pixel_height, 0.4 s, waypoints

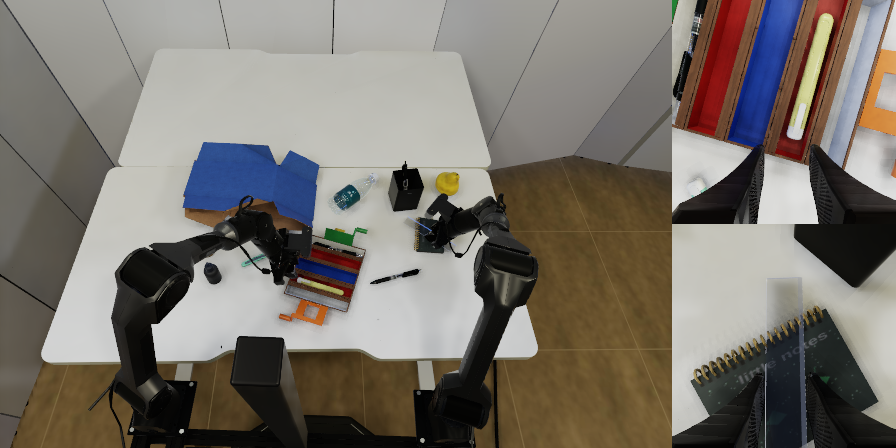R 299 976 604, -38 88 28, 61 1 79, 27. L -82 934 467, 32 95 0, -2 1 -100, 31. Camera 997, 2 84 54, 100 -3 0

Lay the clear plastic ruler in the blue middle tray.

R430229043500499499496 L276260064502477492501
